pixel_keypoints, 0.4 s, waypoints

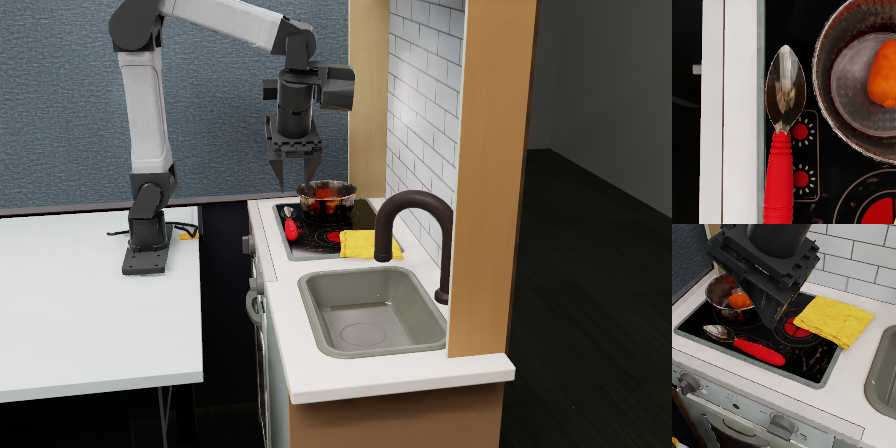R -72 -67 1275, -8 70 71, 99 -5 16, 38. Camera 496, 0 -93 -36

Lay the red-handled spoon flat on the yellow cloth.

R457428556439502554470501552
